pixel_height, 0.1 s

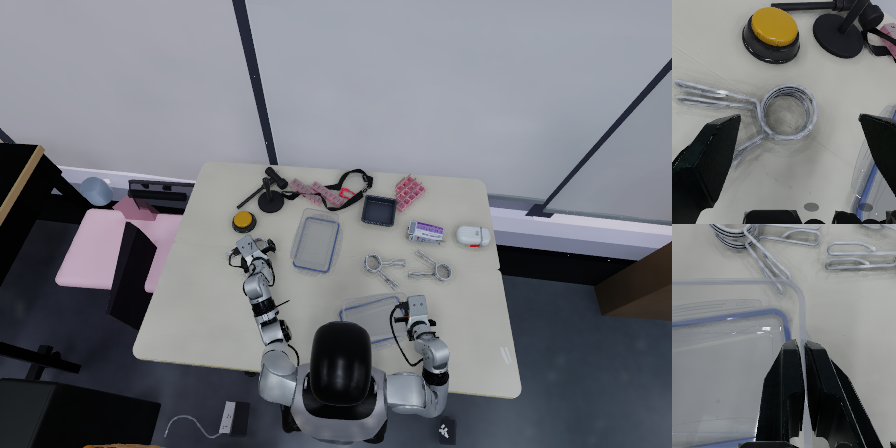R 221 1108 340, -11 66 74, 99 1 13, 3. L -245 1090 531, -22 57 80, 87 -26 42, 82. Camera 1175, 0 87 49, 100 -1 0

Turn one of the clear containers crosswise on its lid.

R411311062498504499497 L258248086500500500500
